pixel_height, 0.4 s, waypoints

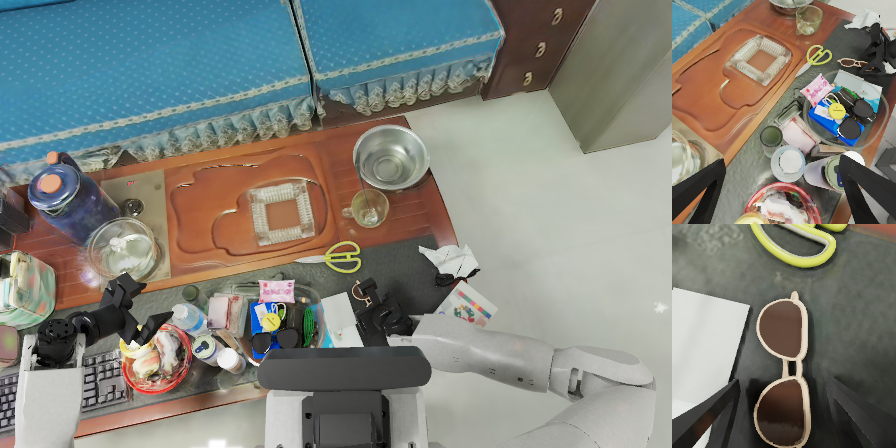R 68 1285 330, -28 83 48, 86 0 51, 70. L -403 987 270, 51 67 53, 72 0 -69, 90. Camera 1307, -2 91 41, 100 2 0

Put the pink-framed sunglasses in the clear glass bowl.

R370308018500500500485 L155301319500500500499
